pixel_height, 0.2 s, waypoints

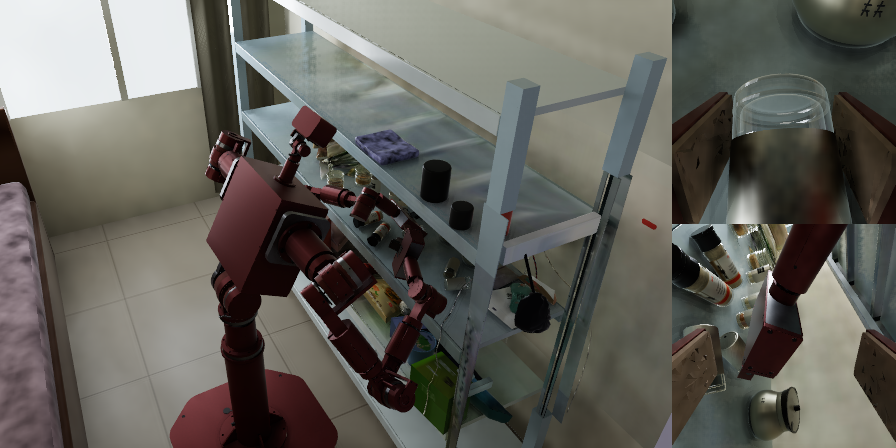R 215 1104 1545, -5 5 100, 32 -95 7, 63. L 301 1215 1734, 67 70 25, 35 0 -94, 41. Base. Camera 1245, 0 56 83, 100 0 0

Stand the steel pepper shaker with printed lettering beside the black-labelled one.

R403236141500500500501 L419221080482499470487
